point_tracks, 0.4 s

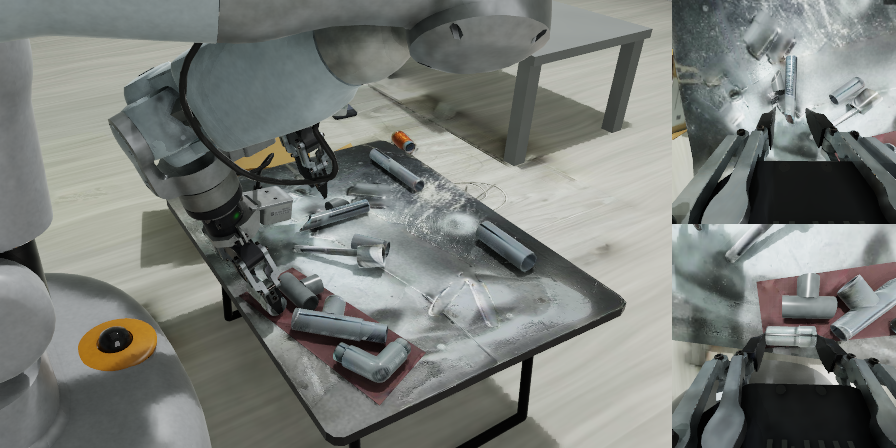R -93 94 861, 25 70 67, 58 44 -68, 61. L -29 -58 999, 23 74 63, 49 47 -73, 40. Camera 823, 0 -84 -54
0: (233.3, 232.7, 0.781)
1: (250.5, 279.9, 0.889)
2: (281.8, 311.6, 0.833)
10: (296.2, 120.9, 0.923)
11: (326.4, 195.1, 0.977)
12: (308.1, 178.3, 1.021)

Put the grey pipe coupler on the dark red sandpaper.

0: (233.9, 232.3, 0.780)
1: (249.1, 277.4, 0.893)
2: (285.1, 314.2, 0.828)
10: (298.9, 127.5, 0.928)
11: (329.3, 201.0, 0.982)
12: (310.6, 183.8, 1.026)
